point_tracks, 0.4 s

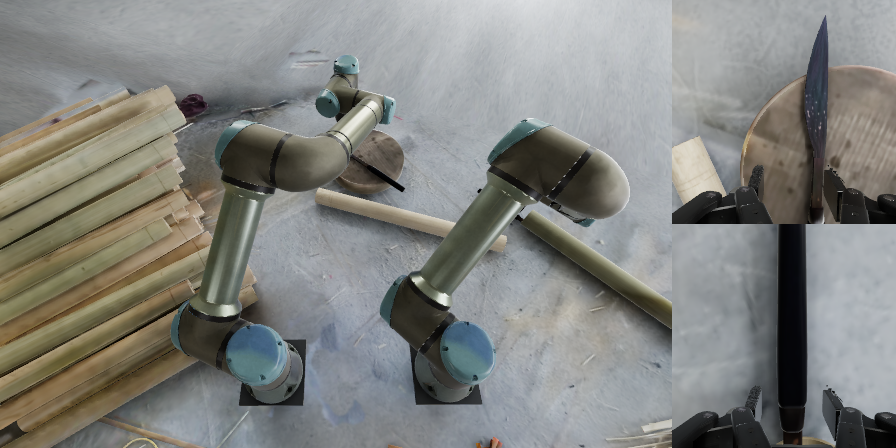R 663 -38 1291, 2 54 84, 75 -57 34, 53. L 38 -303 1289, 3 54 84, 68 -63 38, 52. Camera 1107, -2 -54 -84
0: (528.9, 194.2, 1.190)
1: (508.8, 219.4, 1.279)
2: (520.0, 208.4, 1.304)
10: (346.2, 116.6, 1.188)
11: (352.8, 137.2, 1.303)
12: (339.7, 147.6, 1.276)

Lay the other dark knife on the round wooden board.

0: (528.1, 195.3, 1.196)
1: (511.2, 217.3, 1.292)
2: (516.2, 212.3, 1.303)
10: (313.5, 112.2, 1.180)
11: (323.0, 133.4, 1.295)
12: (309.2, 143.8, 1.268)
